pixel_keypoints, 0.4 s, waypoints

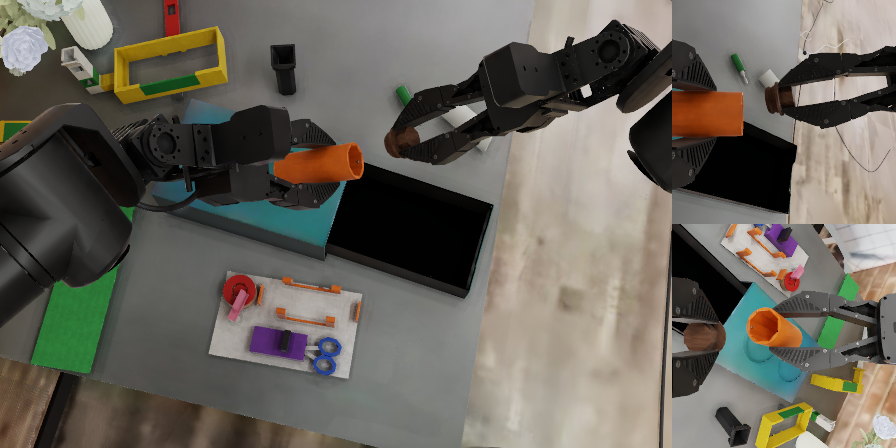R 88 -102 781, -69 24 68, -23 -97 10, 26. L -14 -70 788, 64 -6 77, 11 99 -1, 43. Camera 901, 0 -31 -95

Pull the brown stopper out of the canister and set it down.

R608290583581378607573344611 L414412500490444500486382500
